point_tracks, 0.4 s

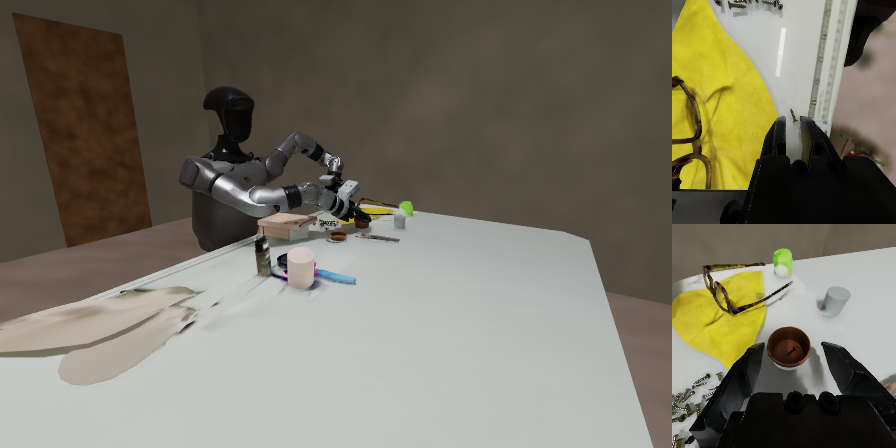R 79 -19 1074, 66 30 69, 65 22 -73, 66. L -23 -61 1277, -15 98 -10, -93 -11 36, 15. Camera 317, 0 -96 -28
0: (335.9, 205.2, 0.992)
1: (351.7, 215.2, 1.105)
2: (370.8, 220.7, 1.043)
10: (334.7, 177.1, 1.289)
11: (325.6, 207.5, 1.283)
12: (334.1, 208.3, 1.271)

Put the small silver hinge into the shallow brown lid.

0: (336.6, 208.9, 0.997)
1: (351.9, 218.4, 1.112)
2: (371.1, 224.2, 1.050)
10: (334.4, 178.0, 1.294)
11: (324.9, 208.2, 1.289)
12: (333.4, 209.2, 1.277)
